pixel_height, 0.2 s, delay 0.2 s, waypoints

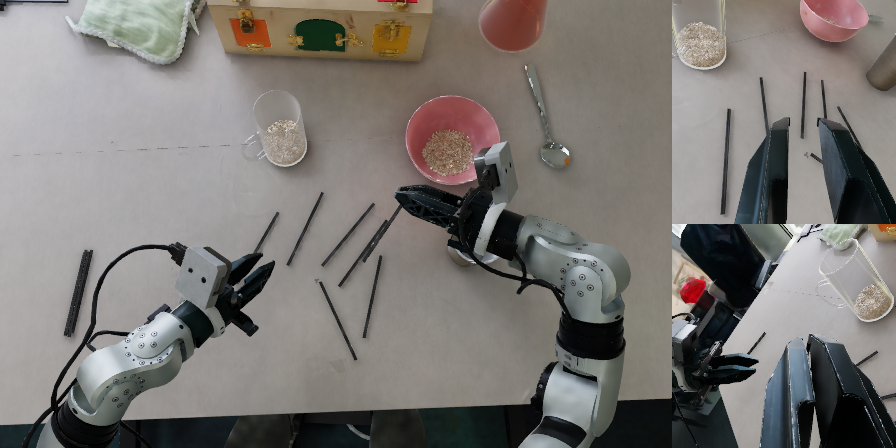R 74 653 189, -88 21 42, 43 71 55, 2. L -99 727 124, 60 44 66, 79 -26 -55, 16. Camera 860, -1 97 23, 100 1 0

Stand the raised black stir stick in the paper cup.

R457194215511507492498 L248260093496496514501
